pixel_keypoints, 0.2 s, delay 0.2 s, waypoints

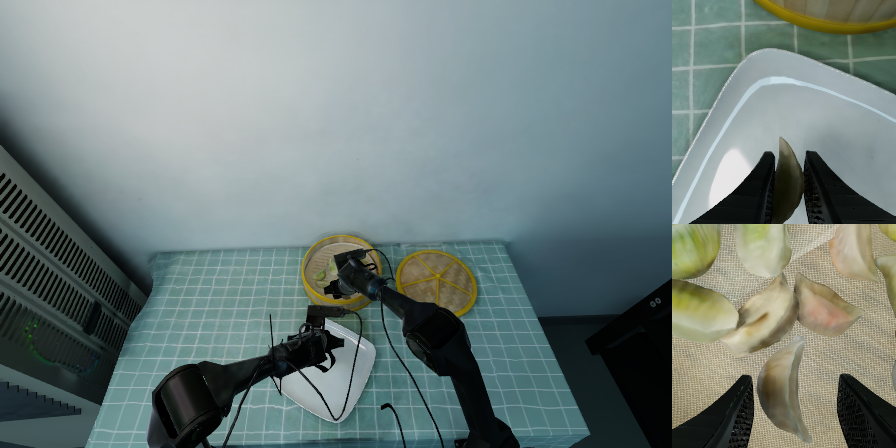R 30 202 1010, -5 36 93, 97 -22 13, 45. L -51 311 891, 0 24 97, 100 6 -2, 15. Camera 950, -3 -66 -75

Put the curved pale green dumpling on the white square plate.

R519573468498597456518578478 L479677499486670499476669499
